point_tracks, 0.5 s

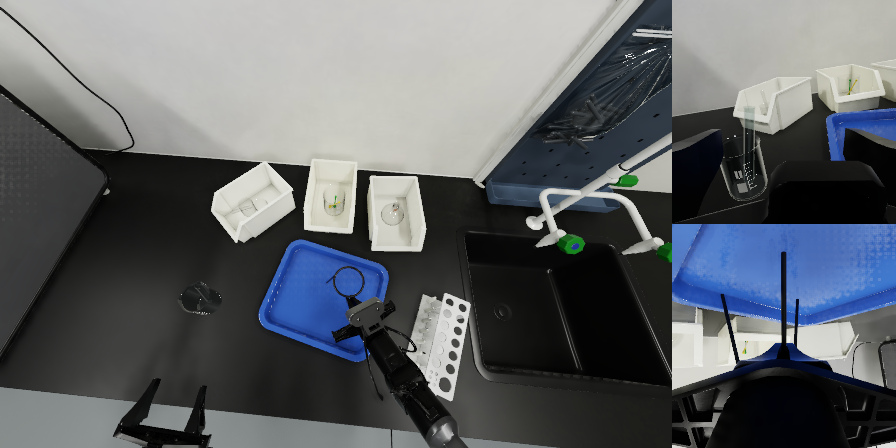R 39 200 636, -41 -44 80, -90 36 -26, 5. L -315 330 493, 17 -88 44, 97 22 6, 86. Camera 776, 1 -45 -89
0: (376.2, 339.6, 0.540)
1: (355.4, 299.5, 0.639)
2: (346.9, 303.8, 0.633)
10: (147.7, 468.3, 0.440)
11: (204.7, 393.9, 0.496)
12: (151.1, 384.5, 0.490)

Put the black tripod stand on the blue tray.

0: (375.0, 337.7, 0.549)
1: (354.1, 298.5, 0.647)
2: (347.3, 301.8, 0.642)
